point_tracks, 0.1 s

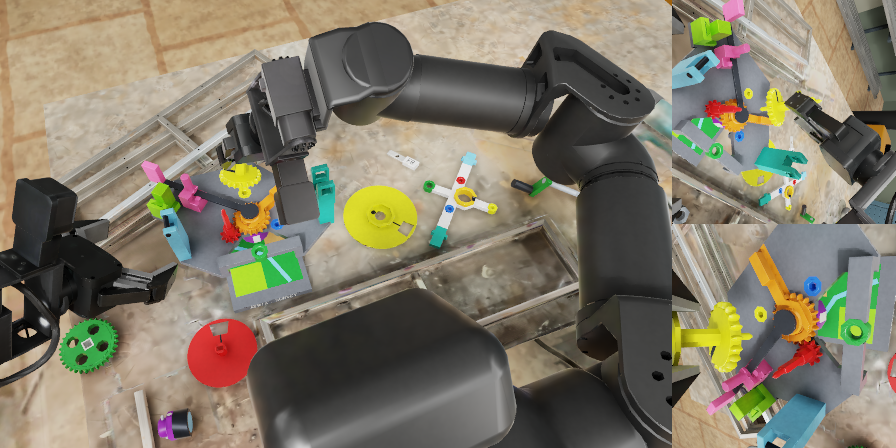R -139 -101 740, -42 15 89, -87 22 -45, 42. L -237 27 626, 43 -30 85, 85 46 -27, 106. Camera 877, 0 -52 -86
0: (267.2, 131.2, 0.633)
1: (262.3, 153.4, 0.754)
2: (223.2, 159.9, 0.726)
10: (62.7, 283.7, 0.523)
11: (186.6, 269.8, 0.609)
12: (112.0, 222.8, 0.643)

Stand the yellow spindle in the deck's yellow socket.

0: (260.4, 138.5, 0.651)
1: (242.7, 154.4, 0.763)
2: (230.7, 158.2, 0.754)
10: (62.7, 283.9, 0.524)
11: (186.7, 270.0, 0.609)
12: (112.0, 222.9, 0.643)
